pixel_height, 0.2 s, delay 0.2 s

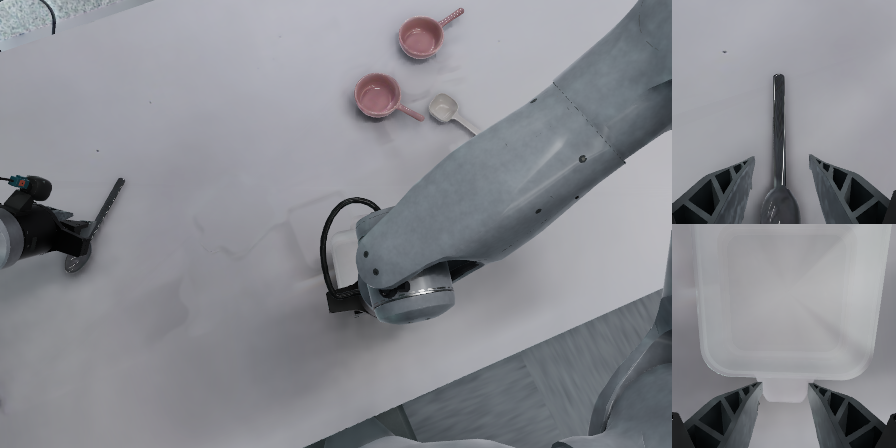R 58 737 106, -1 100 0, 98 1 20, 28. L -380 765 227, 16 90 41, 93 0 -36, 37. Camera 821, 0 96 28, 100 0 0

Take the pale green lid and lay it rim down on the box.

R379306075500499500472 L079224057500500500501
